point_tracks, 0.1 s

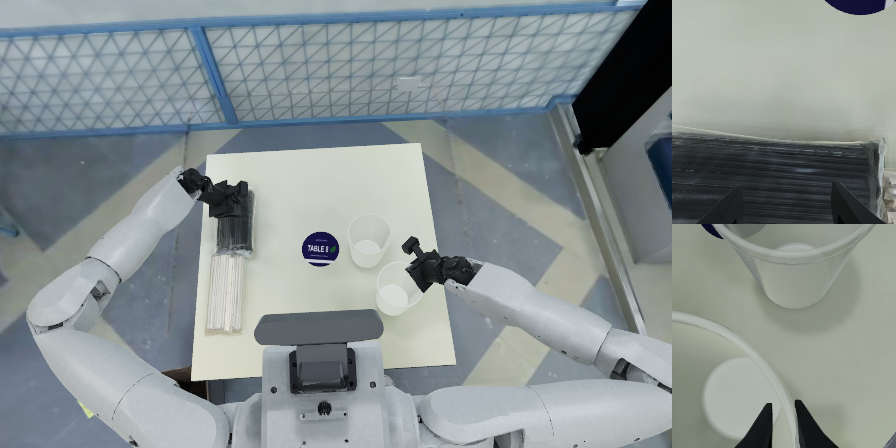R 210 127 1245, -42 3 91, 70 -63 34, 12. L -304 -46 1358, 46 32 83, 11 91 -41, 45. Camera 1386, -1 -41 -91
0: (436.9, 271.8, 1.136)
1: (406.7, 272.6, 1.239)
2: (413.9, 265.1, 1.250)
10: (210.3, 194.4, 1.259)
11: (237.7, 218.5, 1.345)
12: (237.4, 199.6, 1.371)

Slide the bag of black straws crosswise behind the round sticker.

0: (436.9, 271.7, 1.136)
1: (408.1, 271.2, 1.241)
2: (412.6, 266.5, 1.248)
10: (201.5, 194.1, 1.262)
11: (228.8, 218.2, 1.349)
12: (228.7, 199.2, 1.376)
